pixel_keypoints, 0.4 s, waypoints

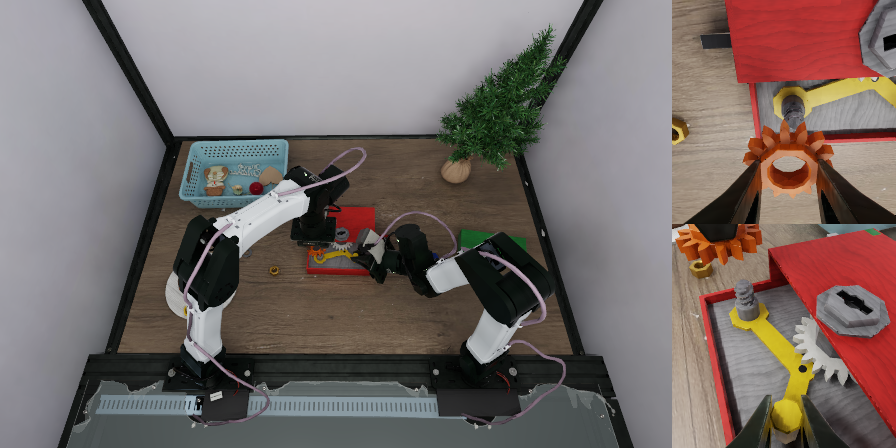R 53 86 1004, -80 -6 60, 41 -78 47, 15. L -50 54 958, 3 52 85, 100 5 -7, 29. Camera 952, -2 -52 -85

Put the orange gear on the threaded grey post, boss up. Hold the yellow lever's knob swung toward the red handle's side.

R560558503518560502522547499 L477501514489538513473537512
